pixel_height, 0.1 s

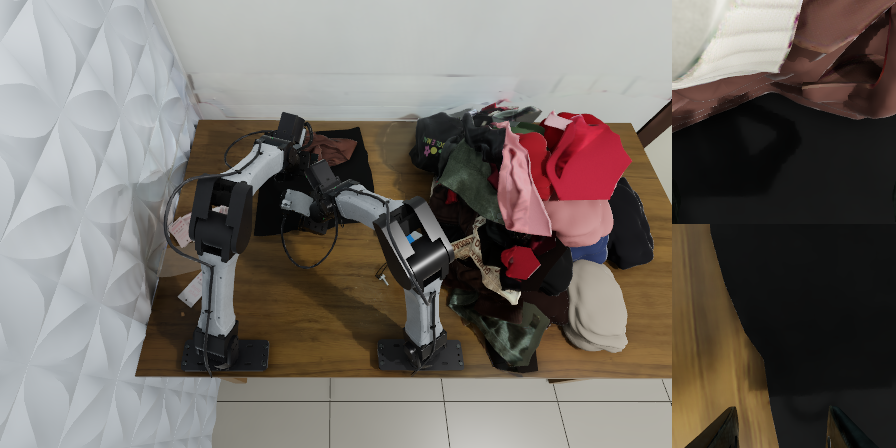R -79 884 472, -50 85 16, 17 -8 98, 42. L -112 867 647, 5 87 49, 99 2 -13, 98. Camera 935, 1 88 47, 100 -1 0

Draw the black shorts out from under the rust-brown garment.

R302224035502489501499 L296166054501503501500
